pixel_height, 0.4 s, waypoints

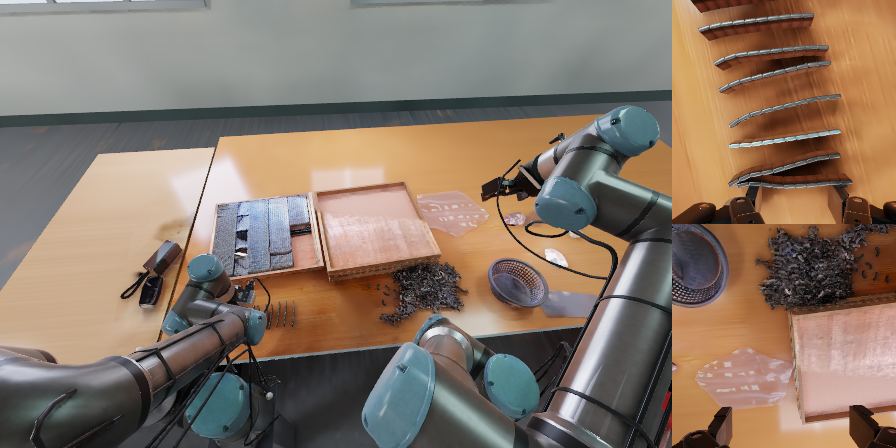R 406 513 517, -7 89 45, -100 -5 -6, 87. L -323 914 375, 0 100 0, -13 0 -99, 55. Camera 925, 0 76 64, 100 1 0

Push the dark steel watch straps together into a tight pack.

L243317011500487500499
